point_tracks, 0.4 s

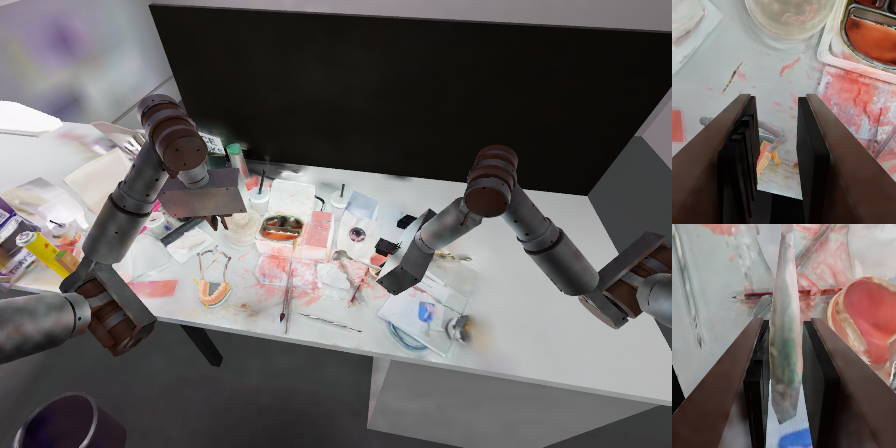R 101 97 656, -35 46 82, 50 -64 58, 12. L -247 -3 684, -2 52 86, 99 -8 7, 15. Base. Head 0 47. Camera 666, 0 -68 -73
0: (417.8, 247.6, 0.558)
1: (381.9, 277.0, 0.647)
2: (388.4, 265.4, 0.665)
10: (201.4, 188.1, 0.581)
11: (228.9, 221.8, 0.685)
12: (212.0, 223.1, 0.683)
base: (0.000, 0.000, 0.000)
head: (0.000, 0.820)

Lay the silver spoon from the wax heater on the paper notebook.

0: (462.8, 292.5, 0.531)
1: (415.1, 308.7, 0.624)
2: (419.4, 301.1, 0.636)
10: (201.5, 188.1, 0.581)
11: (228.7, 221.9, 0.685)
12: (212.2, 223.1, 0.683)
base: (0.000, 0.000, -0.005)
head: (0.000, 0.819)
